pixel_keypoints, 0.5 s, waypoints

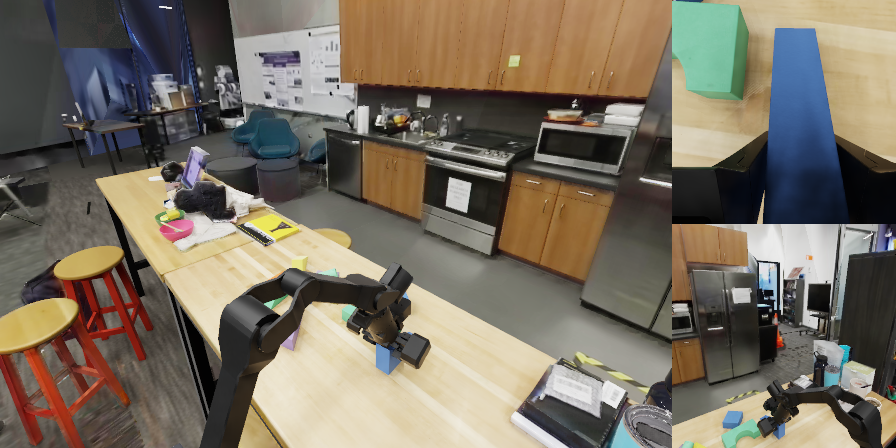R 132 289 807, 32 67 67, 75 26 -61, 32. Camera 665, -3 -90 -43

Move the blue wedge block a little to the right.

R575654496582688480589695502
